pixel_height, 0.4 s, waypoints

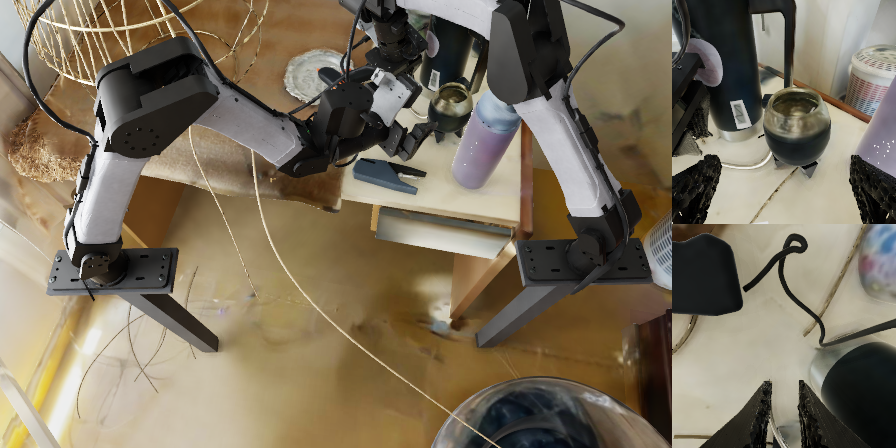R 117 700 667, 23 96 14, 83 -27 49, 21. L 125 644 538, 78 26 57, 59 1 -81, 90. Camera 748, -2 90 44, 100 2 0

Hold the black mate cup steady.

R398080051497499503501 L425114087498497503501
